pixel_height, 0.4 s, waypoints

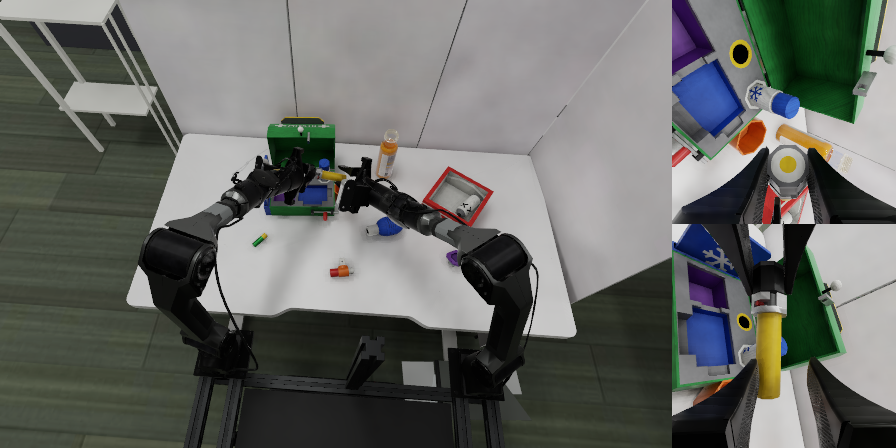R 31 780 566, -62 37 69, 21 -77 60, 37. L -59 779 576, 44 61 66, 19 -78 60, 27. Camera 961, 2 88 48, 100 -2 0

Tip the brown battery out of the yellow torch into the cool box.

R338177161495502501499 L307172182500500500473
